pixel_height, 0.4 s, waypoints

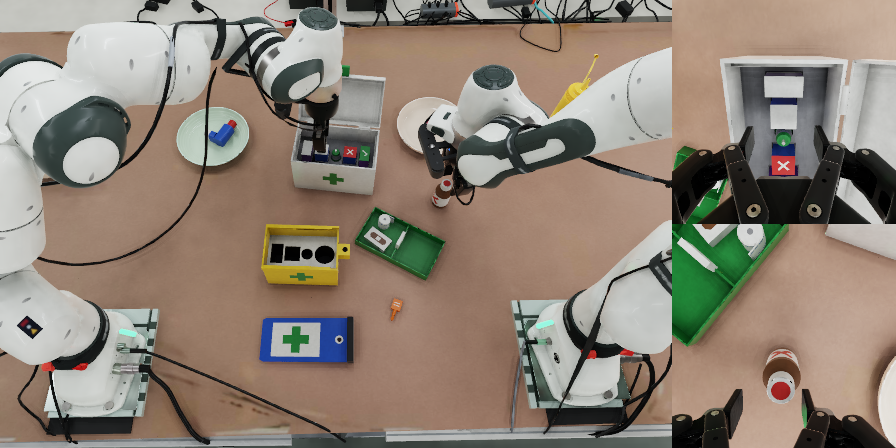R 276 962 581, 1 100 -1, -19 1 98, 55. L -34 927 684, 0 100 -1, 11 1 99, 64. Camera 1070, 0 90 44, 100 0 0

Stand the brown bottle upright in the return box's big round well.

R447186088500500501496 L323139143500500500501
